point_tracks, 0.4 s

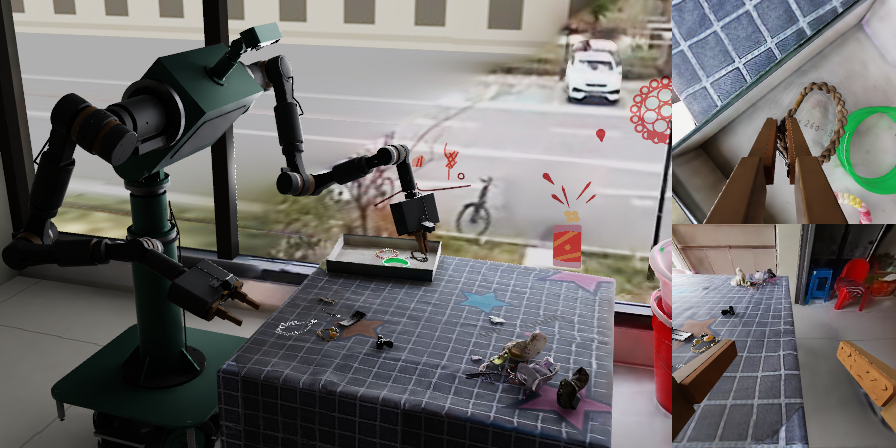R -187 183 1548, 87 46 -18, -35 31 -88, 72. L 249 70 2102, 25 97 5, -77 23 -60, 6. Camera 832, 0 -94 -34
0: (197.4, 285.0, 1.570)
1: (255.6, 303.4, 1.588)
2: (235.2, 321.9, 1.507)
10: (414.0, 207.6, 2.096)
11: (421.2, 249.9, 2.094)
12: (427.5, 247.7, 2.110)

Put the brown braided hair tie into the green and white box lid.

0: (196.5, 285.7, 1.569)
1: (254.8, 304.1, 1.587)
2: (234.4, 322.6, 1.506)
10: (413.5, 212.2, 2.100)
11: (418.9, 255.2, 2.094)
12: (428.6, 251.7, 2.117)
